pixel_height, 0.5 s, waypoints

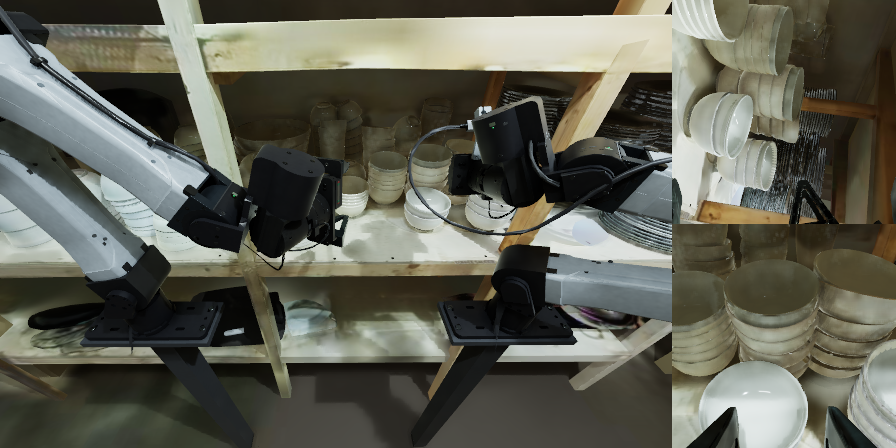R 252 220 466, 6 33 94, 100 -7 -4, 39. L 12 235 395, 50 18 85, 0 -98 21, 98. Camera 427, 0 61 79, 100 -1 0

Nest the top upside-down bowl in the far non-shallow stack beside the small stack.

R472164220505505508501 L342193192500500500501
